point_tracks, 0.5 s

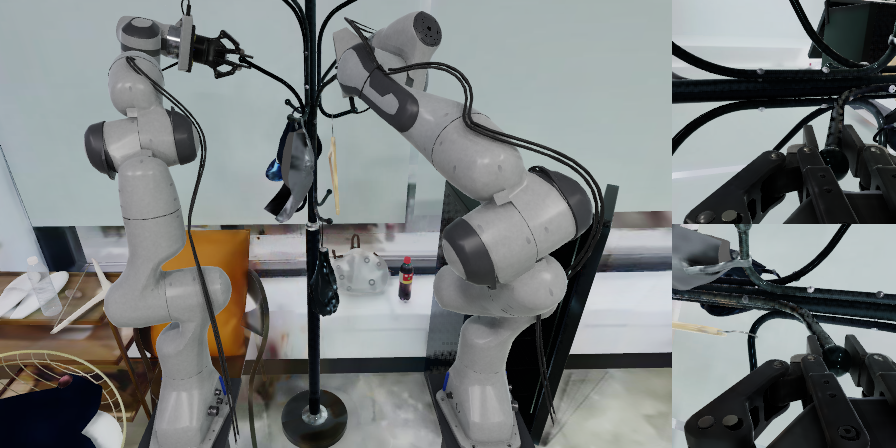R 13 -390 1104, -47 -8 88, -18 -97 -18, 23. L -254 -468 1240, 97 19 18, -25 88 40, 25. Camera 1703, -1 -88 -47
0: (365.6, 60.1, 0.999)
1: (342.5, 80.8, 1.108)
2: (339.6, 63.6, 1.101)
10: (205.7, 50.9, 1.218)
11: (246.9, 69.7, 1.249)
12: (249.4, 53.8, 1.231)

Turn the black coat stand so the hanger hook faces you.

0: (364.7, 60.7, 0.998)
1: (340.2, 76.9, 1.105)
2: (338.9, 68.9, 1.101)
10: (205.6, 51.9, 1.218)
11: (247.1, 67.4, 1.243)
12: (248.4, 60.3, 1.235)
